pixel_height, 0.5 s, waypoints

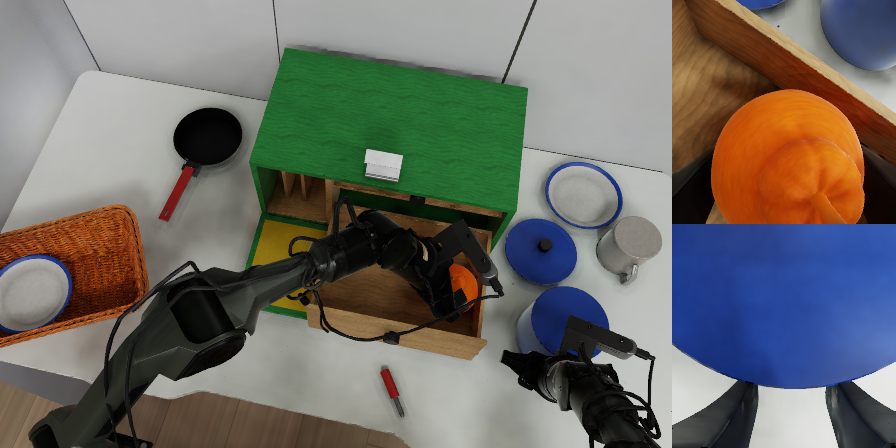R 330 948 182, 13 96 25, 90 -1 -43, 42. L 180 906 314, 54 84 -1, 33 -22 -92, 76. Camera 990, 0 91 42, 100 0 0

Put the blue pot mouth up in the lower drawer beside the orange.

R543378026501500500501 L448285086500499501494
